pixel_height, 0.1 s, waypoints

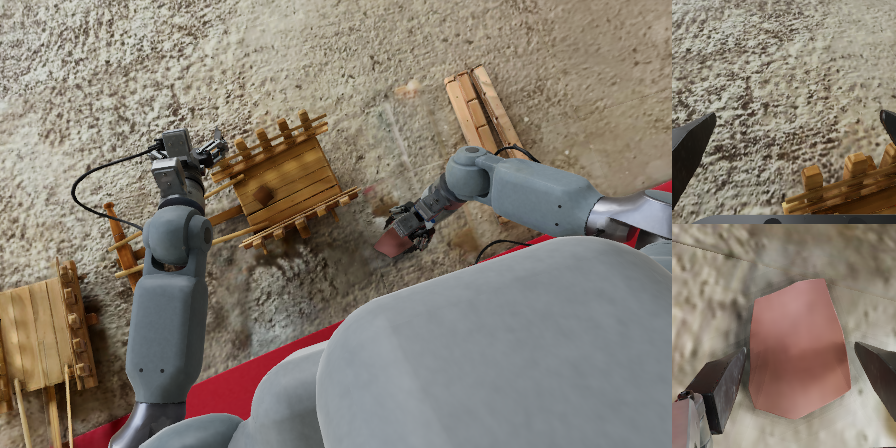R 142 1195 191, -40 86 -30, -60 0 80, 73. L -287 951 371, -14 57 81, 99 -1 17, 101. Camera 1191, 0 98 19, 100 0 0

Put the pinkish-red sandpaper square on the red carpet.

R395240000500501499501 L191131240500500500500
